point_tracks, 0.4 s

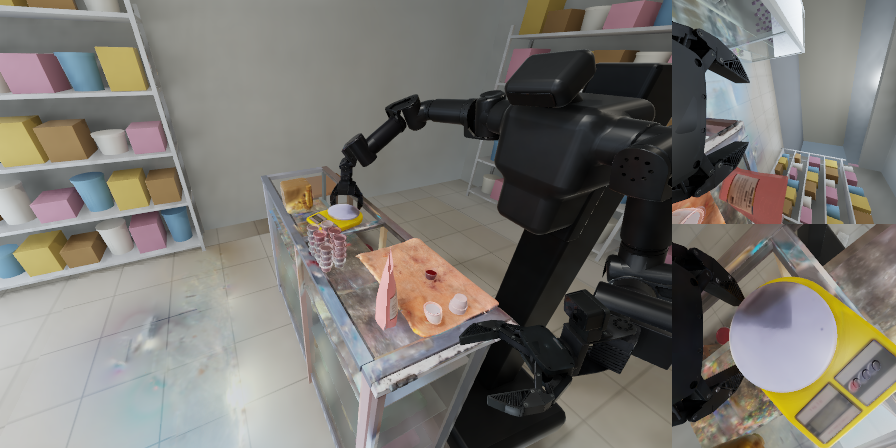R 52 -57 1320, 2 81 59, -98 -10 17, 103. L 230 261 486, -96 25 12, -3 -52 85, 103. Camera 618, 0 -86 -51
0: (346.7, 190.6, 1.249)
1: (359.2, 213.4, 1.310)
2: (334.2, 211.1, 1.330)
10: (534.3, 356.8, 0.472)
11: (450.7, 339.1, 0.538)
12: (480.7, 407.2, 0.434)

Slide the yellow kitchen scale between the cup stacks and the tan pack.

0: (346.8, 191.2, 1.241)
1: (359.1, 214.7, 1.297)
2: (334.1, 211.9, 1.320)
